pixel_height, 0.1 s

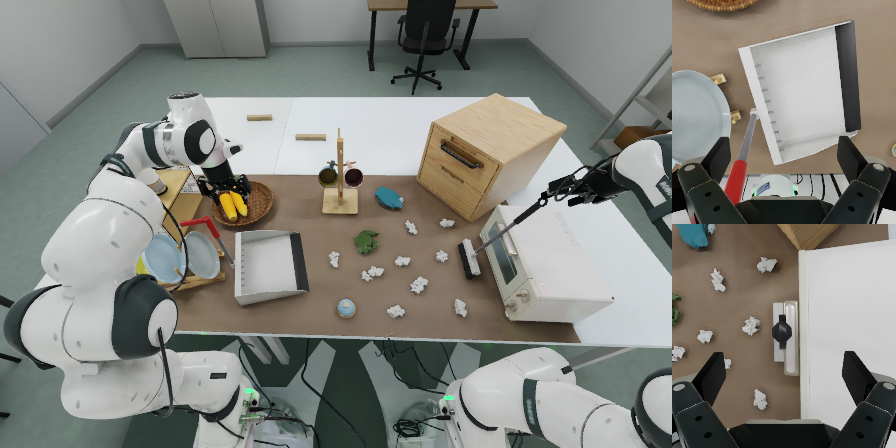R 605 587 550, -24 90 38, 96 28 -6, 88. L -343 654 617, 4 100 -6, 100 -4 -1, 88. Camera 965, -1 78 63, 100 2 0

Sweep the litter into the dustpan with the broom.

R551200377503498504500
